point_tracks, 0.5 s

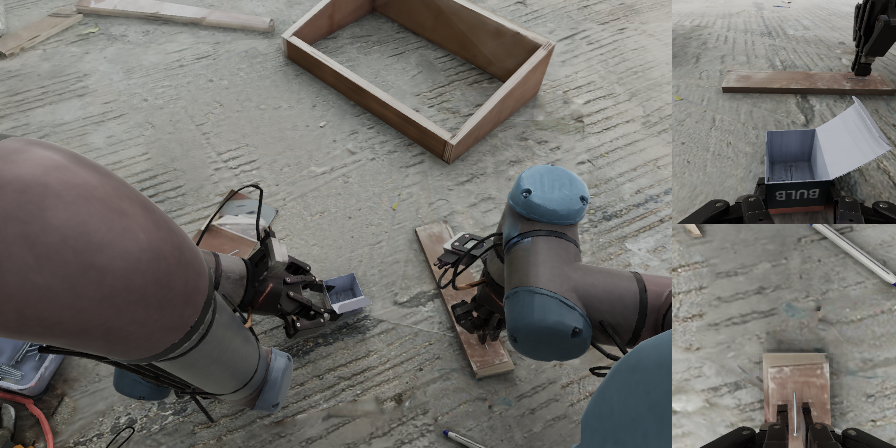R 225 161 796, 1 62 78, -98 15 -11, 13. L -9 123 848, 77 23 60, 24 76 -60, 47. Camera 759, 0 -62 -78
0: (506.6, 289.7, 0.702)
1: (497.3, 330.1, 0.798)
2: (476.4, 333.8, 0.795)
10: (266.0, 290.0, 0.776)
11: (335.1, 320.2, 0.828)
12: (325.2, 284.3, 0.868)

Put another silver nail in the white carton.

0: (504.0, 293.8, 0.710)
1: (494.6, 333.4, 0.806)
2: (475.0, 337.2, 0.802)
10: (266.0, 289.9, 0.776)
11: (335.0, 320.1, 0.828)
12: (325.1, 284.2, 0.868)
